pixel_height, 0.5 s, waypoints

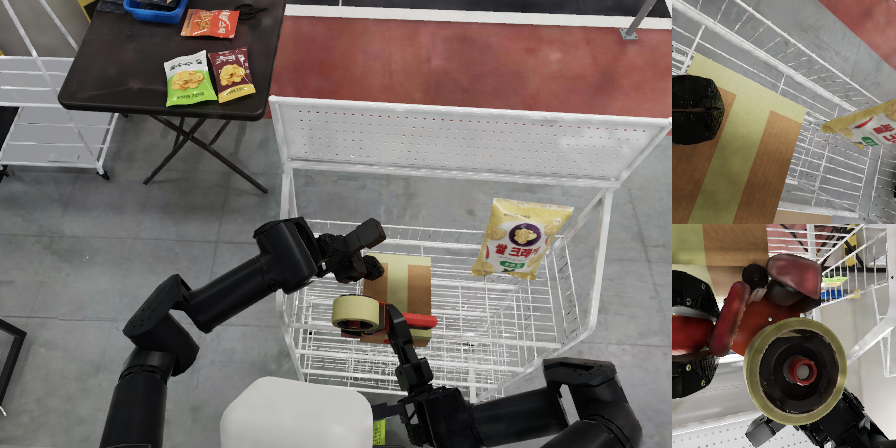R 121 1037 331, -30 -4 95, 8 -100 -2, 30. L 107 1086 449, 59 79 18, 29 1 -96, 0. Camera 1218, 0 88 47, 100 0 0

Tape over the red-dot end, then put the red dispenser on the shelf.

R417314178500500499470 L378272124499500502500
